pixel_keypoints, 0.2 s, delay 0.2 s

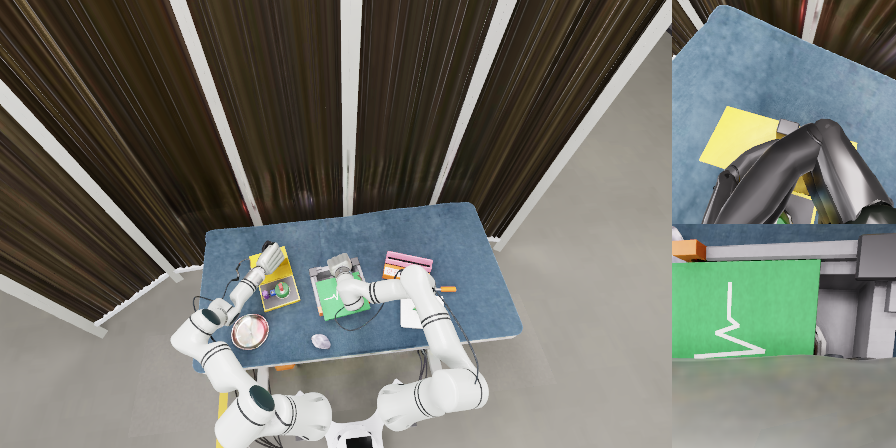R 10 212 1313, -16 77 62, -30 -64 71, 43, tips -20 93 114, -35 128 136, -30 86 77, -42 85 60, -61 80 54. L -262 110 1331, -35 -1 94, 82 -49 30, 0, tips 6 96 101, 31 104 134, 31 83 84, 45 84 68, 61 80 58. Camera 1296, -3 -55 -83

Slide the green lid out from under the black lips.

R510542487505589480500566488t500500500i500499500 L438553481434547483430551483t500500500i500500500
